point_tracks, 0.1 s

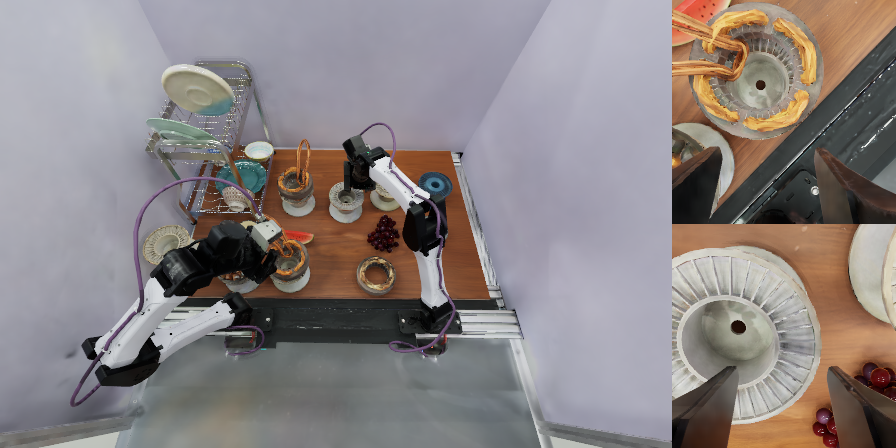R 81 -130 1027, -2 4 100, 100 -1 2, 56. L -188 99 759, 50 -7 86, 70 63 -35, 56. Camera 961, 1 -50 -86
0: (361.7, 182.7, 0.907)
1: (347.6, 188.8, 1.026)
2: (368.2, 188.6, 1.028)
10: (230.9, 269.6, 0.655)
11: (275.9, 269.9, 0.745)
12: (258.9, 251.0, 0.772)

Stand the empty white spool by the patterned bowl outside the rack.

0: (362.9, 183.4, 0.916)
1: (349.3, 189.9, 1.036)
2: (369.8, 189.9, 1.037)
10: (230.9, 269.6, 0.655)
11: (276.0, 270.0, 0.745)
12: (258.8, 250.9, 0.772)
